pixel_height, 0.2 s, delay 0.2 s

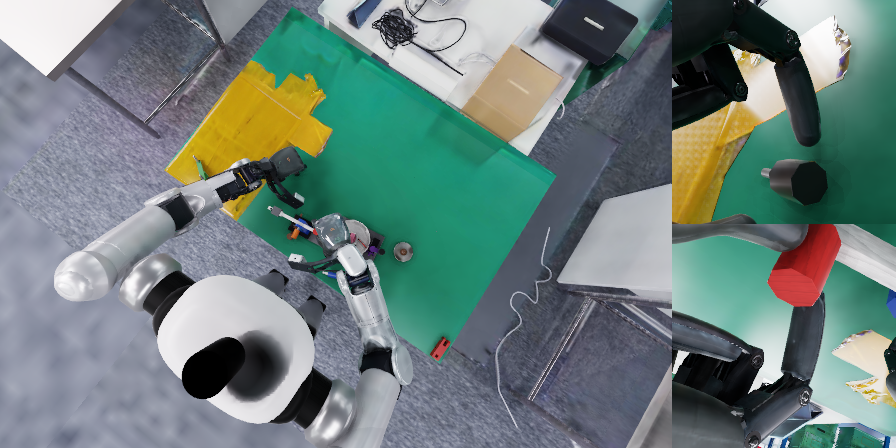R -52 964 103, -20 95 26, -27 -31 91, 18, tips 69 131 57, 54 126 141, 33 96 74, 11 104 76, -12 113 68. L -141 1091 329, 5 99 16, -96 9 -27, 40, tips 50 -124 96, 3 -139 150, -10 -96 73, -31 -98 75, -50 -97 68. Camera 1117, 1 99 13, 100 -1 0

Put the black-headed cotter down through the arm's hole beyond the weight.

R317232154500500500491t501500501i500500500 L296173015501500501490t497498495i501503499m500500500
